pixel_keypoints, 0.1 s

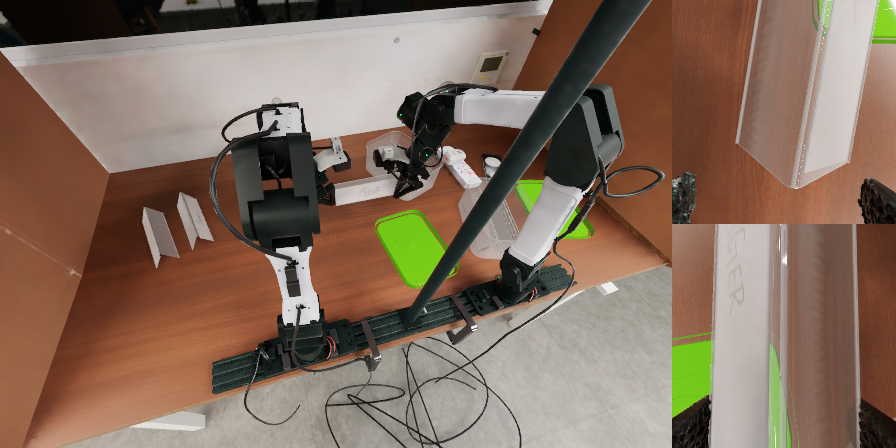R 157 -103 745, -41 64 65, -17 -76 63, 61. L -26 -87 717, 44 42 79, 33 74 -58, 76. Camera 667, 0 -61 -79

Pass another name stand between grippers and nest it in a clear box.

R605389490578455498570428490 L452422496486480497472441502
